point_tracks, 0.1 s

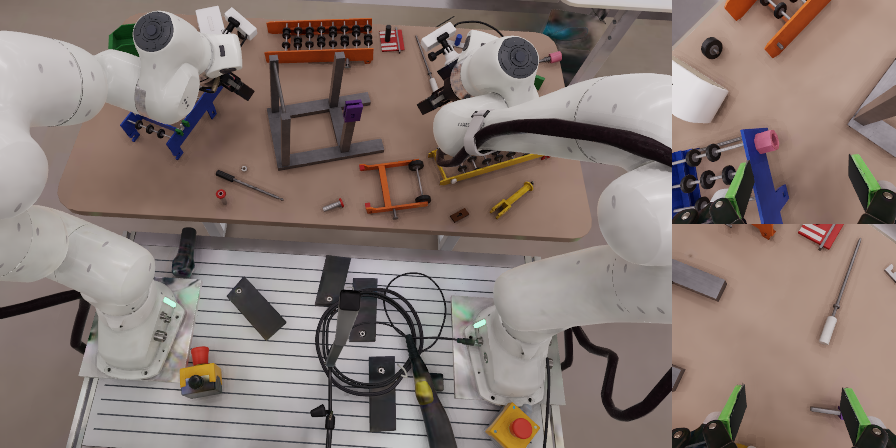R 236 -293 1125, -16 -8 98, 84 -54 9, 84. L -235 -325 1130, 17 -4 98, 79 60 -11, 84. Camera 1010, 1 -40 -92
0: (461.1, 85.6, 1.007)
1: (420.9, 107.6, 1.120)
2: (458.2, 83.9, 1.129)
10: (211.2, 68.0, 1.011)
11: (250.8, 95.1, 1.124)
12: (215.9, 69.5, 1.135)

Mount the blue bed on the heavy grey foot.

0: (462.5, 84.4, 1.009)
1: (429.7, 103.4, 1.124)
2: (451.9, 88.2, 1.130)
10: (211.2, 67.5, 1.011)
11: (244.3, 89.7, 1.126)
12: (222.2, 74.8, 1.134)
